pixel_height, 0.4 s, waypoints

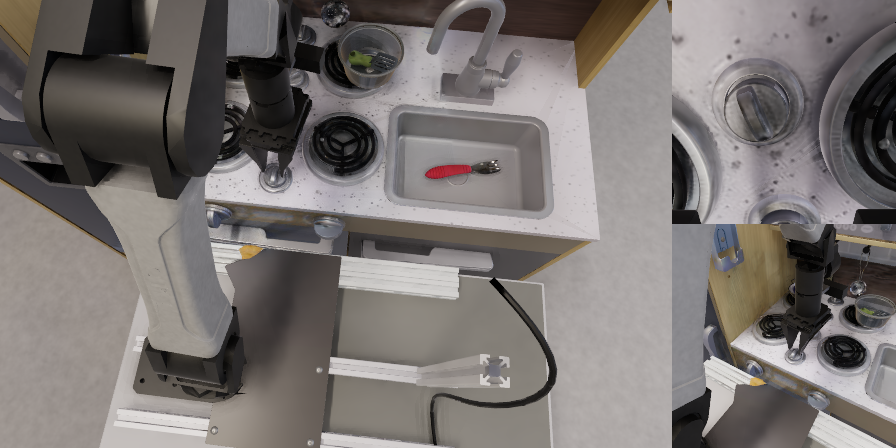R -98 607 317, 0 100 0, 96 0 -27, 28. Camera 703, 0 94 35, 100 0 0

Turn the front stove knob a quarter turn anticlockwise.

R273170095500500500499
